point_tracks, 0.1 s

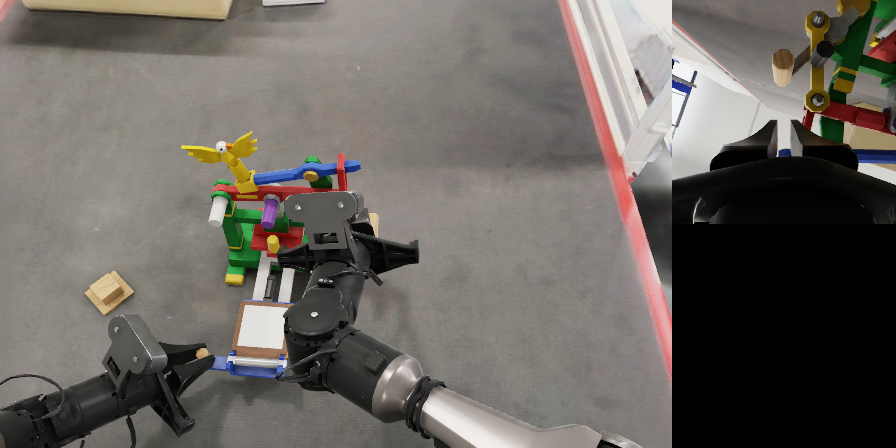R 28 -4 690, 20 -46 86, -95 11 28, 10. L -182 180 743, 67 -18 72, -64 -63 43, 16. Camera 795, 0 -56 -83
0: (339.0, 272.0, 0.586)
1: (369.9, 219.1, 0.685)
2: (346.4, 221.8, 0.694)
10: (115.2, 394.0, 0.657)
11: (193.6, 348.3, 0.751)
12: (207.7, 367.9, 0.735)

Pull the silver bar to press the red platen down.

0: (339.1, 272.2, 0.586)
1: (369.8, 219.2, 0.685)
2: (346.9, 221.9, 0.694)
10: (114.2, 396.2, 0.656)
11: (196.4, 354.4, 0.746)
12: (204.2, 365.5, 0.737)
